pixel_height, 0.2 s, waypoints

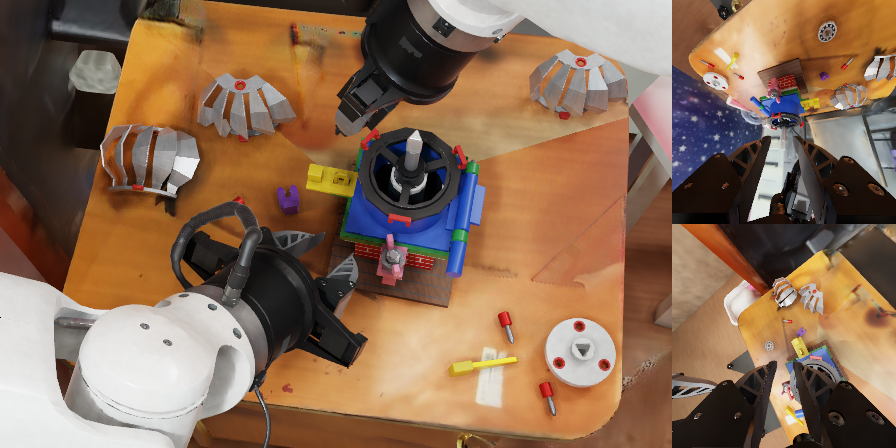R 20 689 381, -43 90 -6, 57 32 75, 23. L -4 694 270, 43 65 63, -83 1 55, 29. Camera 924, 0 92 39, 100 0 0

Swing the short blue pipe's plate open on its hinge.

R354125227503494497499 L331251230500500500501
